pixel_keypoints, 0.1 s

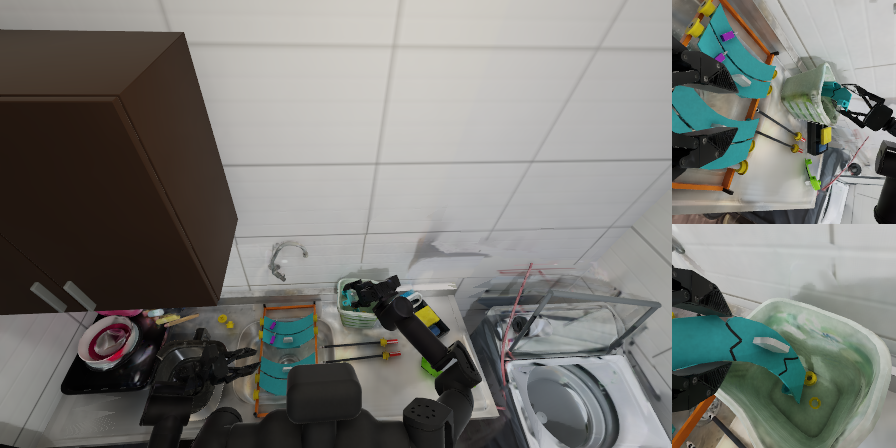R 53 303 1280, -48 29 83, 34 93 -13, 51. L -291 488 1098, 76 4 65, 48 64 -60, 40. Camera 1352, 3 -70 -72

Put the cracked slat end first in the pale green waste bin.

R530604518511593517517624513 L387714500423712500418690500
